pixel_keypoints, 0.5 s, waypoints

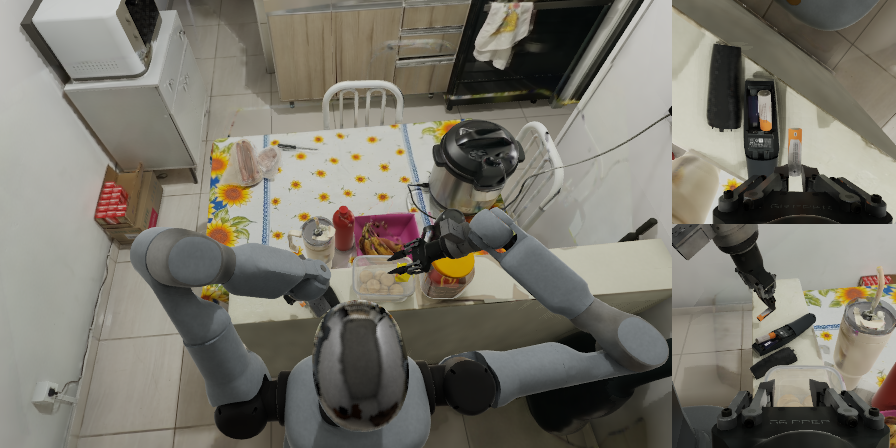R 150 116 1122, -73 34 60, 2 -86 51, 35. L -119 212 1219, -17 28 94, -78 55 -30, 13. Camera 1229, -2 -51 -86

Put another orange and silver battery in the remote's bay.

R591543500555574502554551498 L473594508466605509471599506
